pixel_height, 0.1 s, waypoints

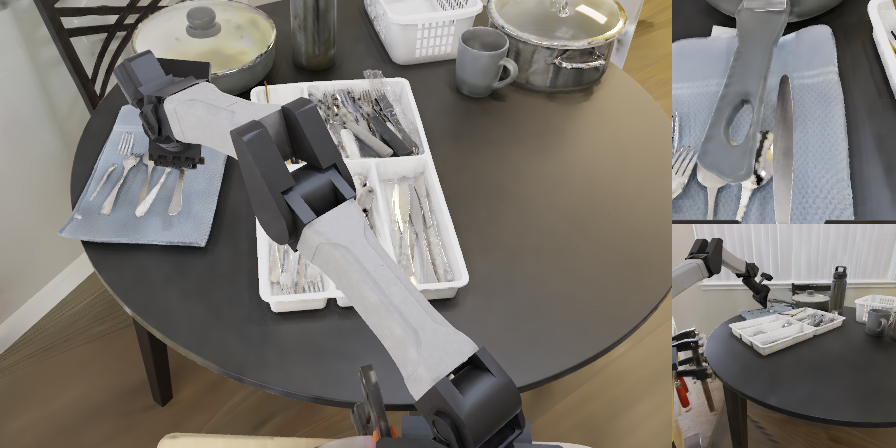R -240 756 872, -7 70 71, 99 10 0, 8. Camera 819, 0 71 70, 100 0 0

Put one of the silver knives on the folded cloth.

R187180042496502496492
